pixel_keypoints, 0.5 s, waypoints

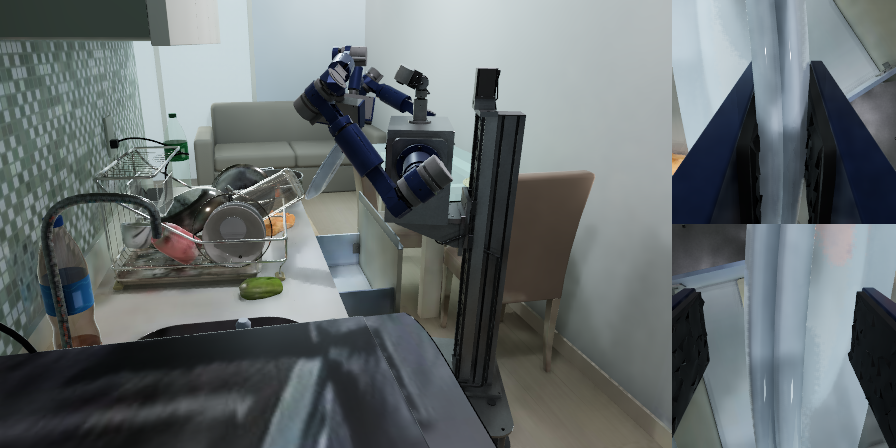R 33 -268 1694, -14 99 -2, -99 -14 1, 47. L 17 -248 1610, 5 75 66, 91 23 -34, 9. Camera 573, 0 -94 -34

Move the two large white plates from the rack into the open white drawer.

R515331500513384500506382500 L503337500508387501502386499
